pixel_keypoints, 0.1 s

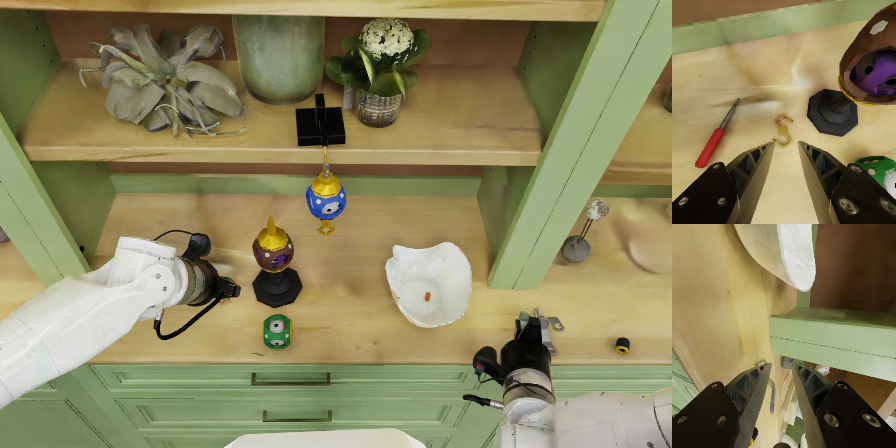R 342 179 940, 25 -46 85, 2 -88 -48, 26. L -227 118 982, 11 15 98, 97 19 -14, 28. Camera 909, 2 -65 -76

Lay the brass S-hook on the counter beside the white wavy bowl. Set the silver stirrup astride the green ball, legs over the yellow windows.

R698722508693665504697639507 L357589508391597507371590506
